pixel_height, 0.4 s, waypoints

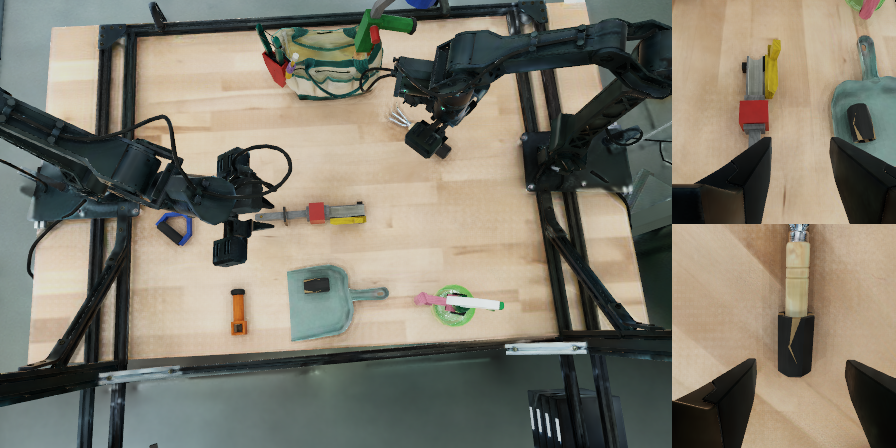R 204 905 388, 4 100 -5, 65 2 76, 49. L -122 809 192, 67 75 -3, 2 -6 -100, 30. Camera 986, 0 98 22, 100 1 0

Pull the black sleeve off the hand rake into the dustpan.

R436145018501499499501 L267216177500500500501
